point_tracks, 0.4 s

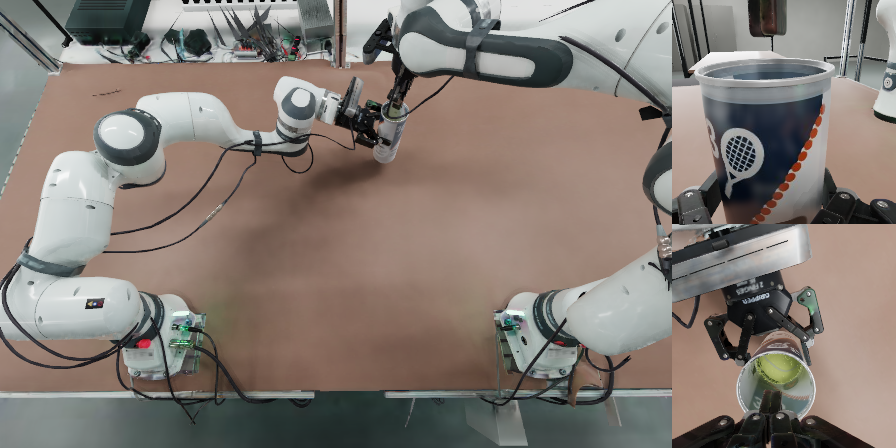R 164 -316 798, 1 35 94, 48 -82 30, 0. L 168 -273 911, 94 31 14, -25 91 -34, 74. Camera 936, -1 -35 -94
0: (408.4, 65.2, 0.686)
1: (397.1, 106.3, 0.795)
2: (400.3, 100.9, 0.801)
10: (354.7, 118.7, 0.894)
11: (389.2, 145.9, 0.895)
12: (395.0, 120.4, 0.927)

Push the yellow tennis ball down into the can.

0: (408.2, 65.7, 0.687)
1: (396.9, 106.6, 0.796)
2: (400.1, 101.3, 0.802)
10: (354.6, 120.2, 0.900)
11: (390.0, 141.8, 0.907)
12: (393.4, 127.2, 0.926)
